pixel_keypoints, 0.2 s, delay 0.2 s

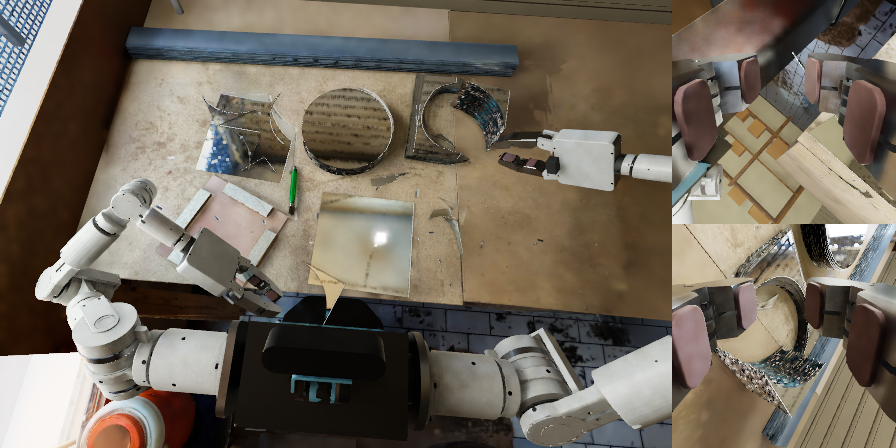R 486 -215 1009, -60 -27 76, -46 -65 -60, 51. L -167 224 963, 69 60 40, -2 -54 84, 51. Camera 1088, 1 -31 -95

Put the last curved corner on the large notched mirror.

R707398500666403497662379503 L410604507449627480443651485
